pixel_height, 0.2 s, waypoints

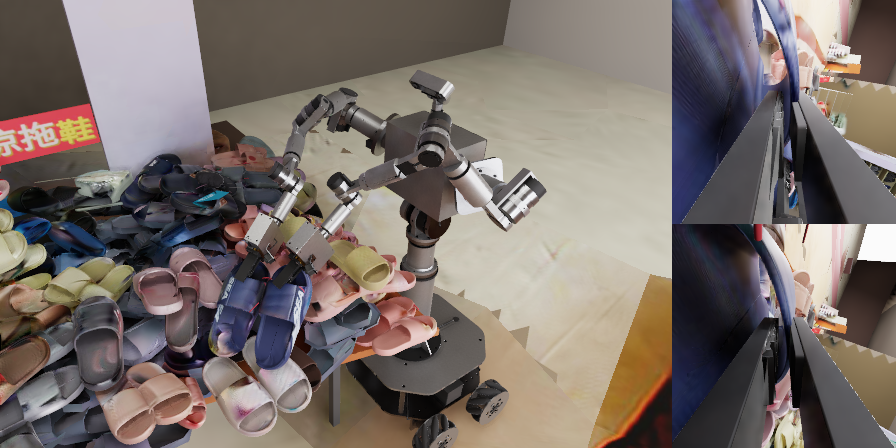R -248 889 1050, -46 52 -72, -12 -84 -53, 8. L -143 880 1014, -64 52 -56, -30 -85 -44, 5. Camera 1197, 0 56 83, 100 0 0

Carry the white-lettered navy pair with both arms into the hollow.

R243279303500500498493 L281286308501500499495
